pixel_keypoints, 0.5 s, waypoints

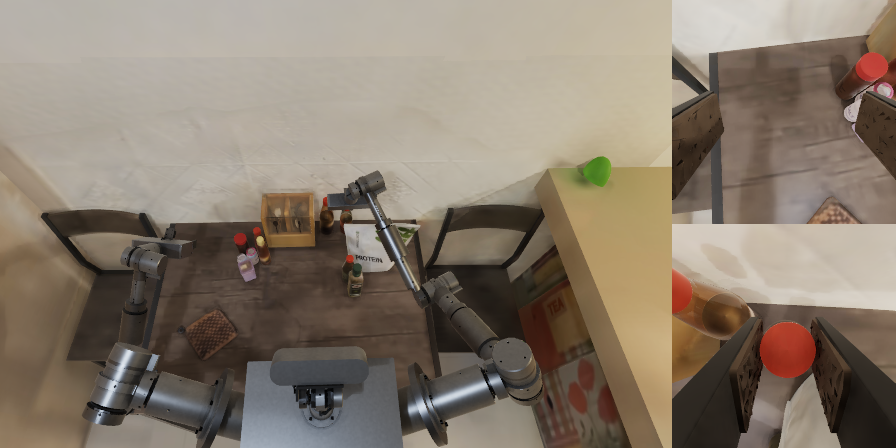R 40 -62 1460, -5 12 99, 100 -6 5, 25. L -510 62 1311, 6 -7 100, 99 9 -5, 78. Camera 1397, 1 -54 -84

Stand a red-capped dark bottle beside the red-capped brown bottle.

R510467535505475533510475532 L330535501360530501334526501
